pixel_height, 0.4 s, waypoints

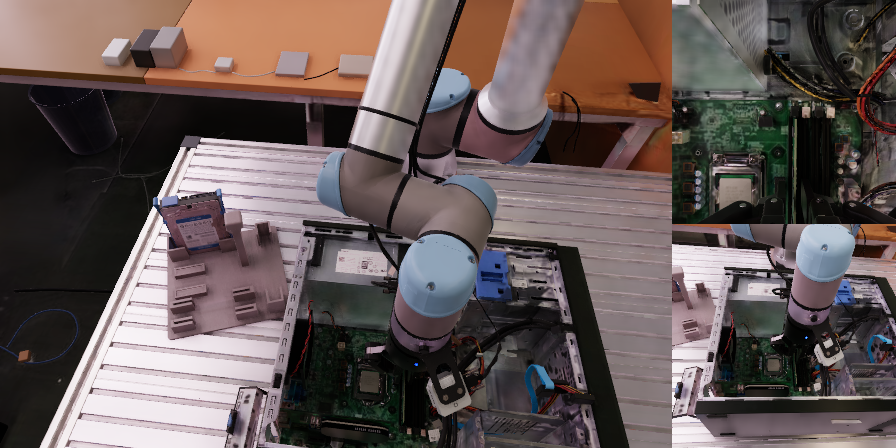R 106 707 254, 0 100 1, 99 0 -12, 16. Camera 756, 0 79 62, 100 0 0

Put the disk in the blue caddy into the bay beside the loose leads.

R410356128499504500499
